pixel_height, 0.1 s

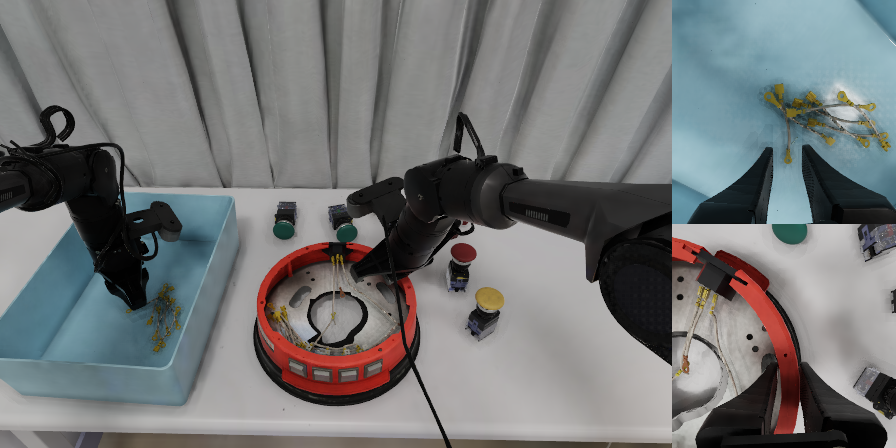R 83 491 454, -12 94 32, 88 -5 47, 18. L -299 522 437, 0 100 -2, 58 -2 -82, 23. Camera 552, 0 66 75, 100 1 0

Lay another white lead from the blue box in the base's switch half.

R397275057497503500495 L141302015499503500501
